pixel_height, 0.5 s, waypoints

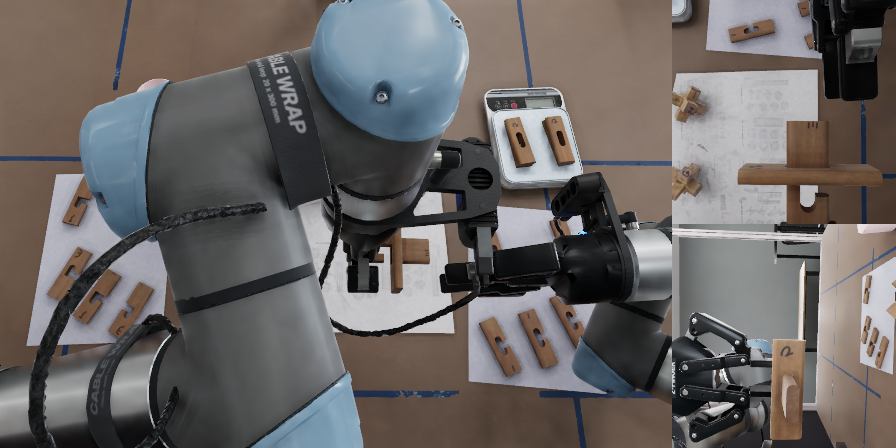R 130 529 131, -99 9 -6, 9 100 1, 45. L 27 509 160, 0 100 0, -1 0 -100, 28. Camera 809, 1 94 34, 100 -1 0

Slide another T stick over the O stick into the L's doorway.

R518337180523491412499 L362262300502448500472
